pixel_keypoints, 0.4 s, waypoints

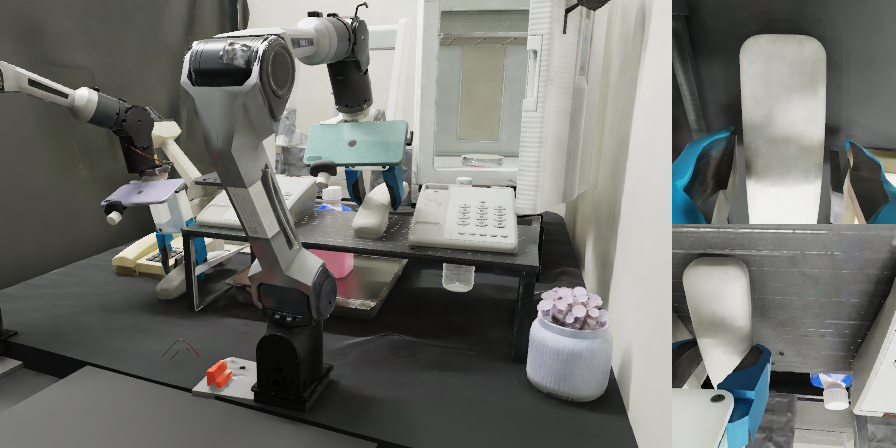R 74 -43 936, 17 73 66, -95 -7 32, 51. L -297 97 1079, 13 95 29, -93 1 37, 49. Camera 380, 1 -97 -23

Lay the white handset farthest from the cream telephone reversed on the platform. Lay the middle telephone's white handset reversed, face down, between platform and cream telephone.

R531390499556479496523476492 L341491498341577493365577497
